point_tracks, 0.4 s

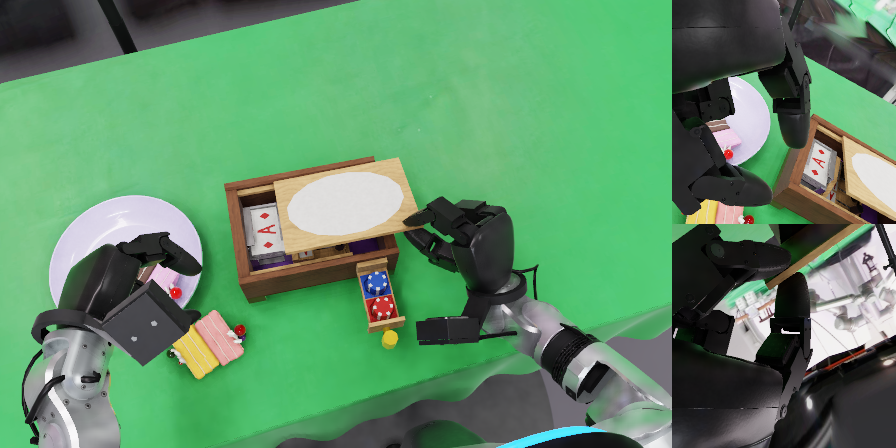R 91 -3 710, -72 -44 54, -10 -70 -70, 4, tips 16 77 127, 16 89 123, -32 41 64. L -152 69 609, 63 16 76, 5 97 -24, 34, tips 4 -63 123, 4 -106 131, -39 -44 57. Camera 771, 0 -40 -92
0: (497.6, 269.5, 0.644)
1: (411.8, 228.8, 0.718)
2: (411.5, 214.6, 0.701)
3: (0.016, 0.077, 0.127)
4: (0.016, 0.089, 0.123)
5: (-0.032, 0.041, 0.064)
10: (77.2, 281.6, 0.518)
11: (188.9, 317.3, 0.602)
12: (189.6, 265.4, 0.615)
13: (0.004, -0.063, 0.123)
14: (0.004, -0.106, 0.131)
15: (-0.039, -0.044, 0.057)

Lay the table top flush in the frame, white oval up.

0: (494.2, 276.2, 0.661)
1: (411.2, 236.1, 0.736)
2: (410.6, 224.8, 0.722)
3: (0.017, 0.077, 0.127)
10: (77.3, 281.6, 0.518)
11: (189.1, 320.3, 0.602)
12: (189.8, 262.5, 0.616)
13: (0.004, -0.064, 0.123)
14: (0.004, -0.105, 0.131)
